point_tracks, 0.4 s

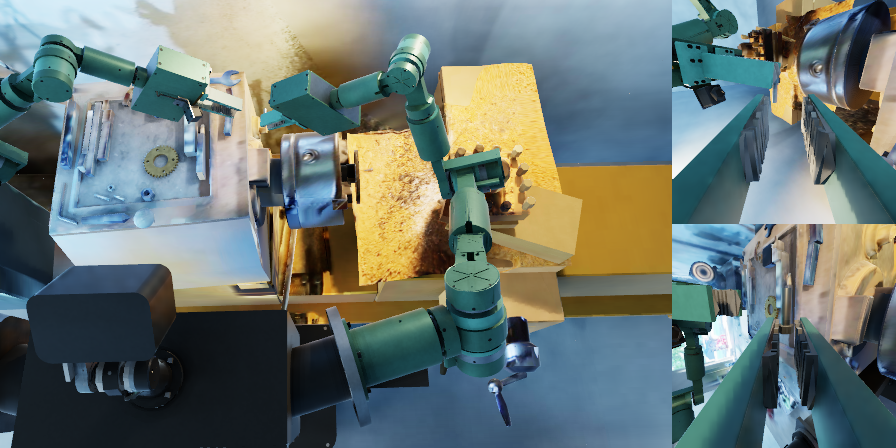R -129 -200 979, -79 11 60, 61 21 76, 10. L -199 -223 962, 81 17 57, -59 28 76, 22. Camera 1308, 1 -33 -94
0: (316.9, 105.9, 0.907)
1: (263.9, 118.4, 0.968)
2: (275.1, 124.1, 0.991)
10: (169.4, 86.9, 0.894)
11: (227.1, 112.1, 0.978)
12: (236.7, 102.0, 0.946)

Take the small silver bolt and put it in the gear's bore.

0: (305.6, 112.0, 0.901)
1: (252.9, 122.7, 0.961)
2: (260.1, 127.4, 0.977)
10: (169.4, 86.9, 0.894)
11: (227.1, 112.0, 0.978)
12: (236.7, 102.0, 0.946)
